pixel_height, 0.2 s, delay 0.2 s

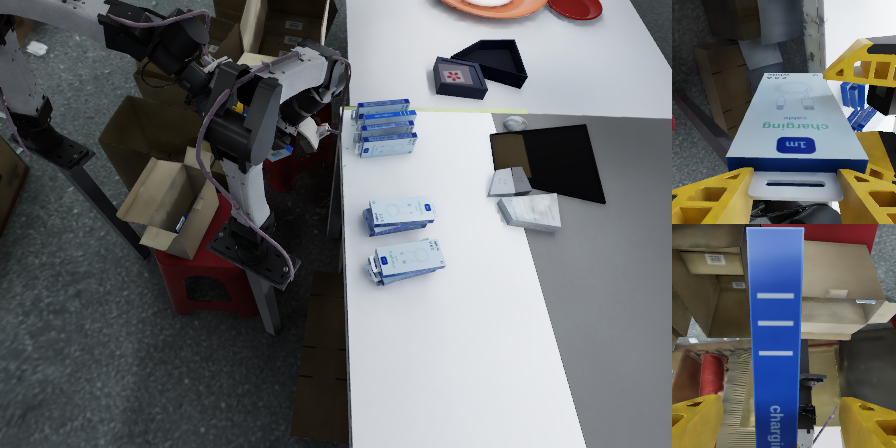R -104 710 630, -59 80 10, -17 -1 -98, 58. L -186 672 646, 66 74 -13, 73 -68 -13, 40. Camera 865, 6 87 48, 100 -7 0

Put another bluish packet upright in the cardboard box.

R269131157500500501501 L232112195500500499495
